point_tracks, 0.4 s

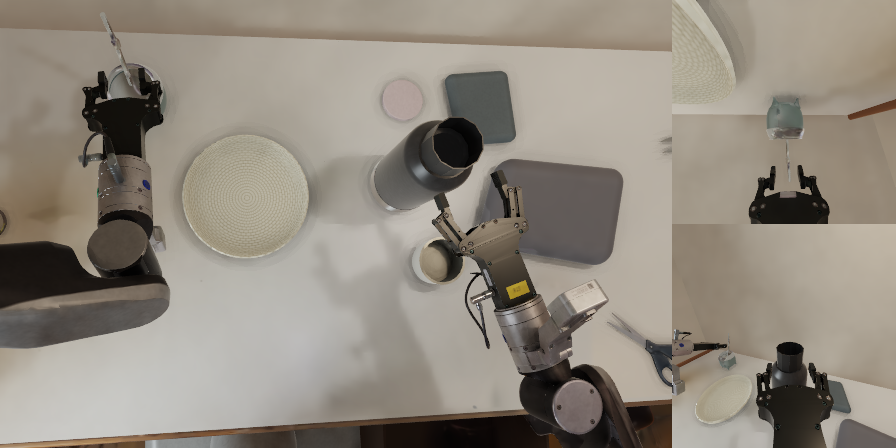R 159 -35 660, -37 -93 5, 92 -35 18, 69. L -269 -178 714, -20 -85 49, -98 13 -17, 41. Camera 867, 15 -11 -98
0: (511.5, 290.3, 0.654)
1: (438.5, 207.3, 0.652)
2: (505.2, 181.3, 0.668)
10: (124.9, 158.8, 0.655)
11: (98.0, 85.7, 0.709)
12: (148.0, 81.1, 0.719)

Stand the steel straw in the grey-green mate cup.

0: (511.5, 290.3, 0.653)
1: (438.3, 207.3, 0.652)
2: (505.4, 181.2, 0.668)
10: (125.2, 160.7, 0.655)
11: (97.7, 87.6, 0.708)
12: (148.8, 82.9, 0.719)
